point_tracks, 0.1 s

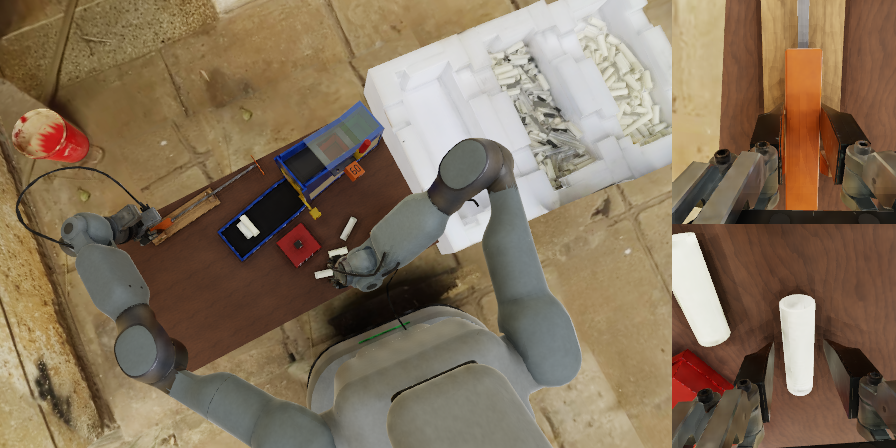R -22 145 1299, -31 14 94, 21 97 -8, 35. L -517 10 1291, 17 -4 98, 57 82 -7, 22. Camera 1493, 0 -9 -100
0: (341.5, 271.1, 1.186)
1: (326.6, 263.8, 1.301)
2: (330.4, 282.0, 1.297)
10: (135.1, 229.6, 1.173)
11: (164.3, 233.3, 1.290)
12: (156.6, 221.7, 1.293)

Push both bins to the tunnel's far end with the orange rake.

0: (340.8, 271.1, 1.185)
1: (327.1, 269.4, 1.299)
2: (328.5, 276.1, 1.297)
10: (136.2, 229.9, 1.175)
11: (167.4, 236.8, 1.291)
12: (155.5, 218.9, 1.295)
